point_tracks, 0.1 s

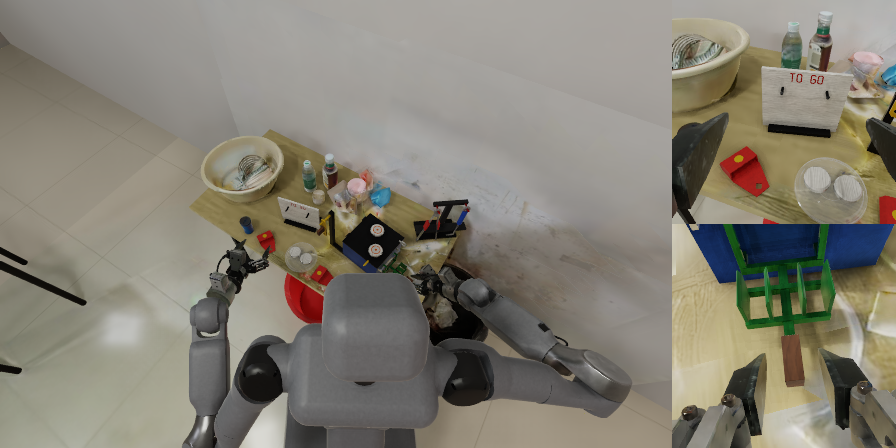R 287 218 1308, -49 -1 87, 67 -64 38, 37. L -267 66 1144, 28 -64 72, 96 23 -17, 88. Camera 1292, -1 -51 -86
0: (432.7, 285.0, 1.204)
1: (405.5, 285.2, 1.298)
2: (414.1, 274.8, 1.319)
10: (240.6, 269.3, 1.058)
11: (272.3, 247.2, 1.135)
12: (243.0, 239.6, 1.153)

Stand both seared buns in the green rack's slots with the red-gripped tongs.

0: (432.8, 285.0, 1.204)
1: (402.8, 288.4, 1.291)
2: (416.7, 271.7, 1.326)
